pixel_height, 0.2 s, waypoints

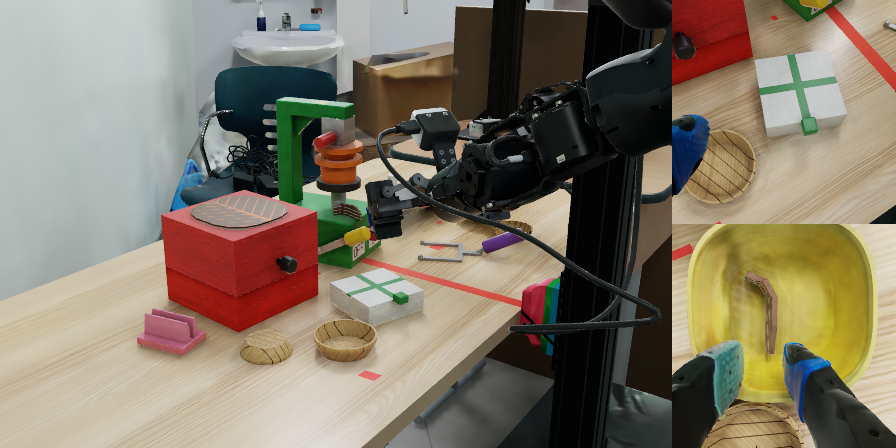R 266 419 1277, -31 86 41, 80 1 60, 18. L 88 299 844, -33 50 80, 92 0 38, 95. Camera 470, 0 34 94, 100 1 0

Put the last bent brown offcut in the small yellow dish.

R482178094502500501510 L413216171500500500500
